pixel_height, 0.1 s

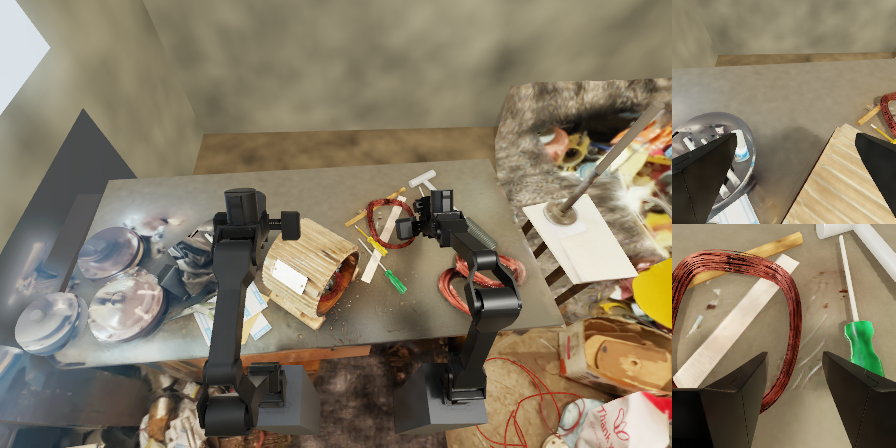R 234 928 589, -14 78 61, 98 3 19, 39. L -190 700 466, -1 64 77, 100 1 0, 86. Camera 990, -2 84 54, 100 3 0

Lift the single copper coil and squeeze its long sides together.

R420222062501502502499
